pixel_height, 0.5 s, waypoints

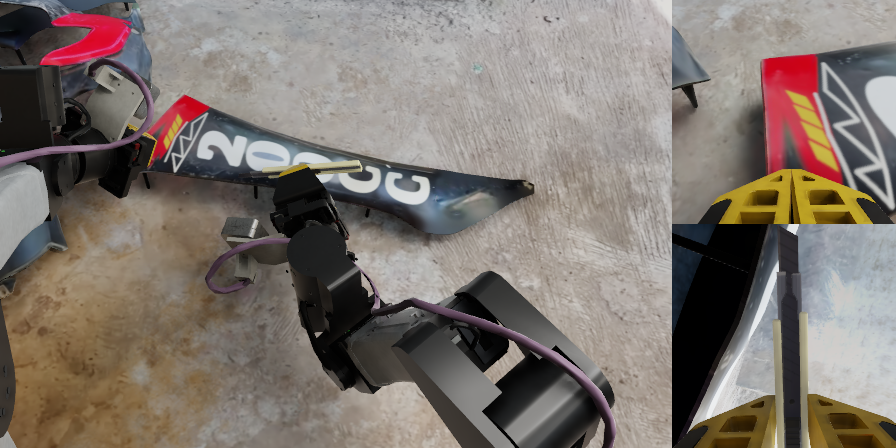R 17 747 406, -16 18 97, -37 -92 11, 15. L -177 774 462, 44 67 60, 83 -5 -56, 0. Camera 856, 7 91 42, 100 -8 0

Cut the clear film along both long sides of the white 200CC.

R314179110500504499485 L142162056489497503500
